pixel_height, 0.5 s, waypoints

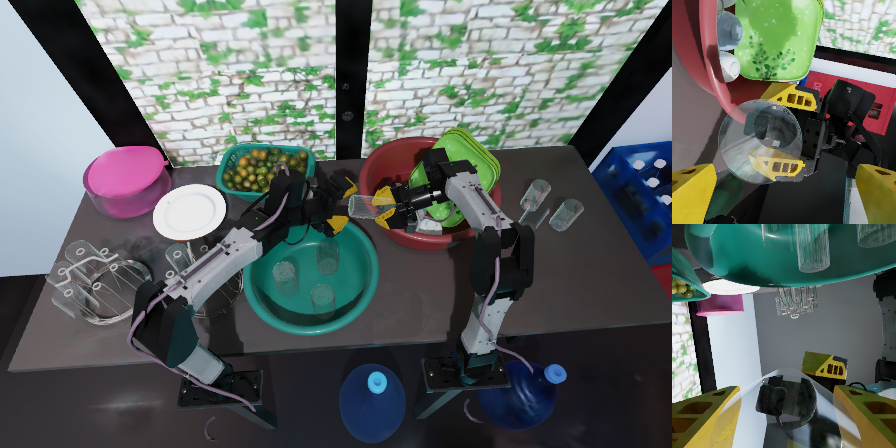R 88 741 553, -93 36 -9, 6 -8 -99, 54. L 8 689 534, 80 38 46, 25 -92 31, 83. Camera 995, -2 82 57, 100 3 0

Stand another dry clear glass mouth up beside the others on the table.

R437205270555507459459 L288215295524524554501
